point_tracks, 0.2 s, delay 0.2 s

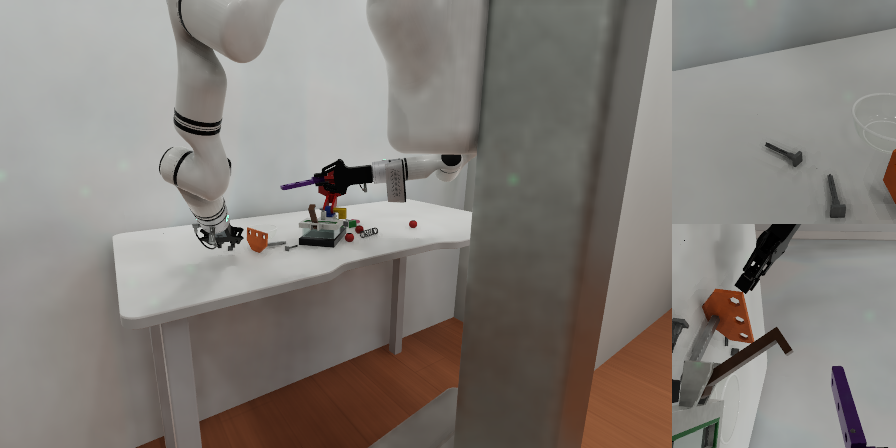R -43 -115 897, -99 9 12, -13 -94 -31, 16. L -254 43 803, -14 37 92, 99 -3 16, 23. Camera 273, 0 -97 -24
0: (365.9, 174.3, 0.883)
1: (320.4, 186.3, 0.903)
2: (318.4, 172.5, 0.891)
10: (216.7, 223.7, 0.693)
11: (235.5, 242.4, 0.806)
12: (216.2, 243.1, 0.799)

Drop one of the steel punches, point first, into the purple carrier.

0: (365.8, 174.2, 0.883)
1: (320.0, 183.6, 0.900)
2: (318.8, 175.1, 0.894)
10: (219.7, 224.5, 0.724)
11: (237.4, 242.2, 0.838)
12: (219.0, 243.0, 0.831)
